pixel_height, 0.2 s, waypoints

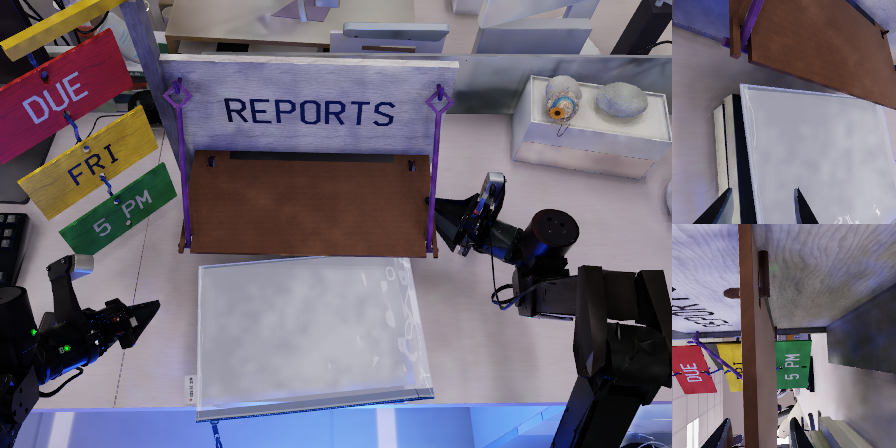R 171 768 472, -87 2 49, 1 100 -3, 27. L -233 716 276, 58 52 63, 72 -69 -10, 30. Camera 899, 2 87 50, 100 -3 0

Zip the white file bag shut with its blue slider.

R465233140491516495501 L157389133476510437501
